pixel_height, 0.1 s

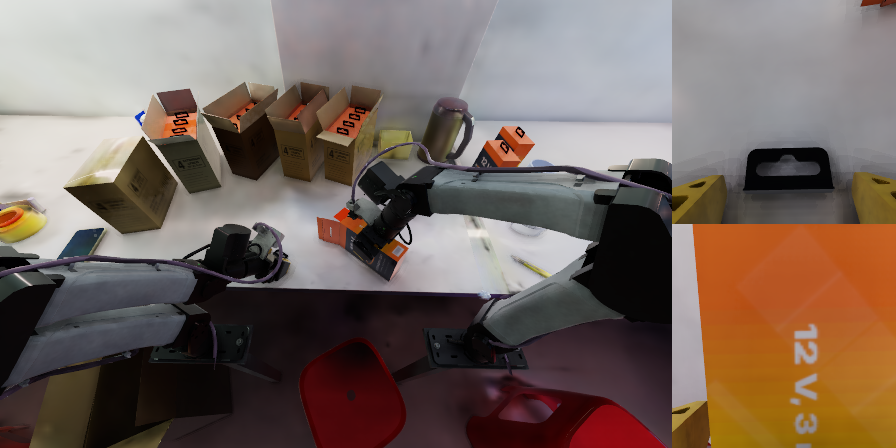R 96 494 336, -21 96 20, 67 -1 75, 77. L -169 566 330, 42 68 60, 82 0 -58, 63. Camera 579, 0 78 62, 100 0 0

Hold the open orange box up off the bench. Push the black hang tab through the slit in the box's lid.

R372241084500500500458 L277257013500500500493
